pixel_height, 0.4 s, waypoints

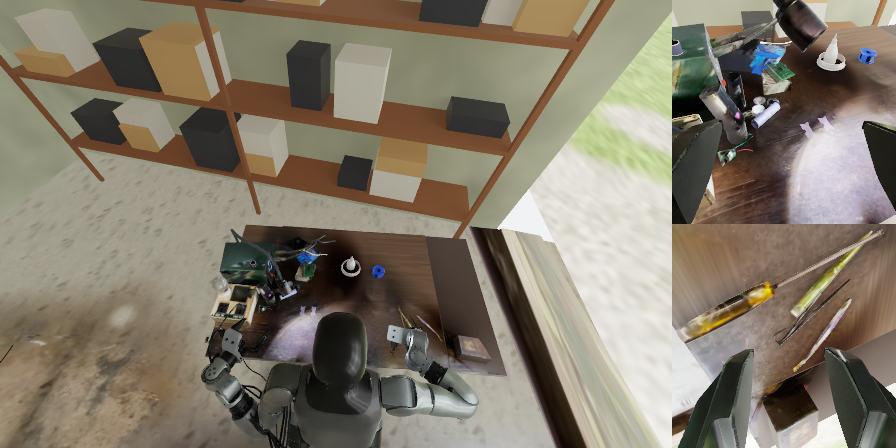R 305 1002 290, 18 93 31, 25 -35 90, 38. L -233 896 287, 43 26 86, 90 -3 -44, 82. Camera 1121, 2 78 63, 100 -3 0

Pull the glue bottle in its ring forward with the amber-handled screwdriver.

R413342109490455467499
